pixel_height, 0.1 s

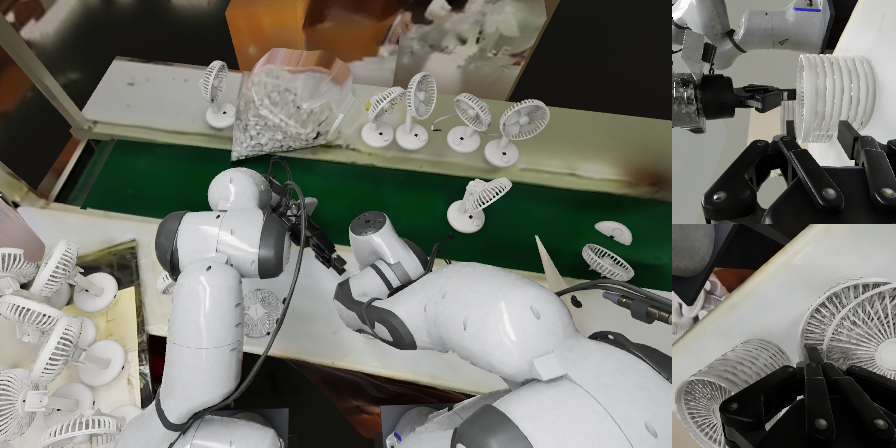R 144 942 254, 25 94 -23, -65 34 68, 0. L 14 959 380, 70 0 -72, 0 100 0, 50. Camera 1052, 0 88 47, 100 0 0

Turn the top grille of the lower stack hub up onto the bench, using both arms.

R391315108498501502500 L341267093500500500499
